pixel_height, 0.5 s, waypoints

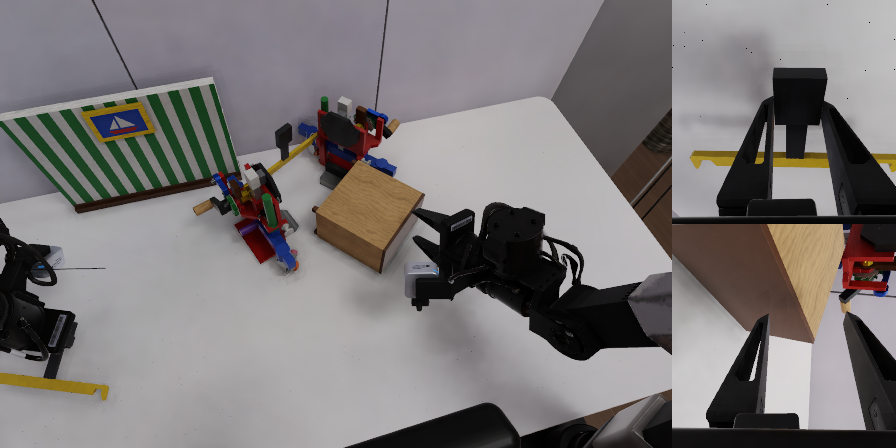R 125 560 340, -54 42 73, -10 -89 44, 45. L -385 597 181, -3 99 12, 99 4 -10, 28. Camera 663, 0 85 52, 100 0 0

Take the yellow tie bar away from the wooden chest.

R419226103500500502501 L042353038478503502472
